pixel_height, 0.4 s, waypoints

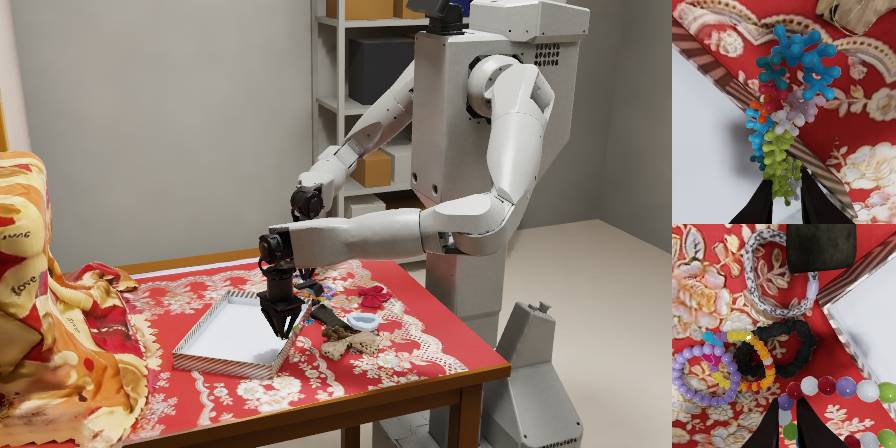R -78 800 1780, -1 100 0, -78 -1 -62, 11. L -122 806 1486, 2 100 -1, 58 -2 -82, 17. Camera 875, 0 34 94, 100 0 0

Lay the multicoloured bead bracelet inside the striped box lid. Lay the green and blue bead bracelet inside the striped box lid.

R265286075500488498489 L237337071501505502483
